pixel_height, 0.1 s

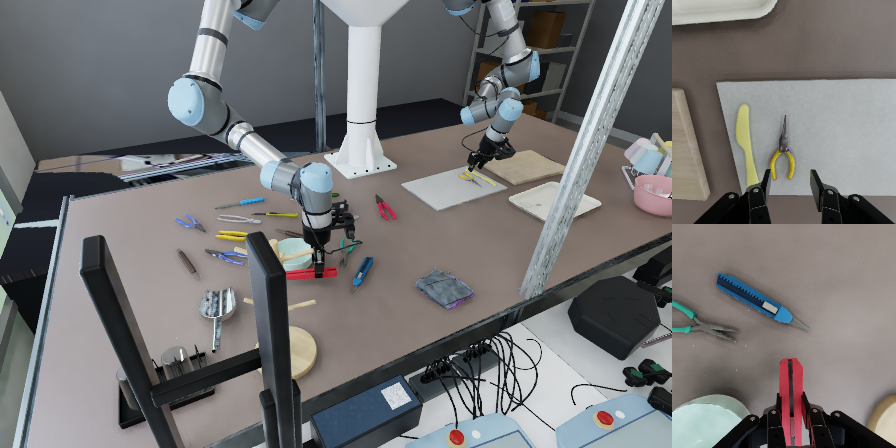R -50 719 823, 0 100 0, 13 0 -99, 26. L 592 709 1471, -15 94 31, -90 0 -44, 51. Camera 789, 0 56 83, 100 0 0

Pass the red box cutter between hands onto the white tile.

R318269074500500500474 L476167085500500500501
